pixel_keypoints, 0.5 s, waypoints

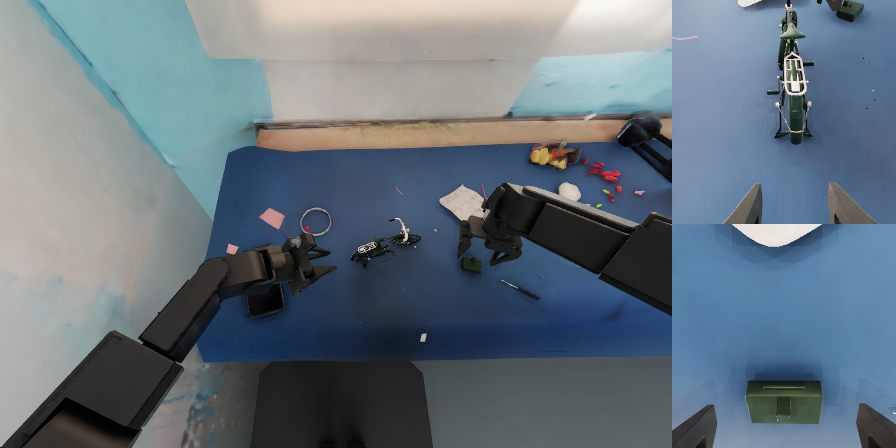R 332 77 643, -9 72 69, 96 25 -14, 73. L -17 81 594, 84 -5 55, 35 81 -47, 35. Base. Camera 624, 0 -50 -87

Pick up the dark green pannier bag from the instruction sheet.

R664497514620544512656559514 L440566500497570503489541497 B500500500
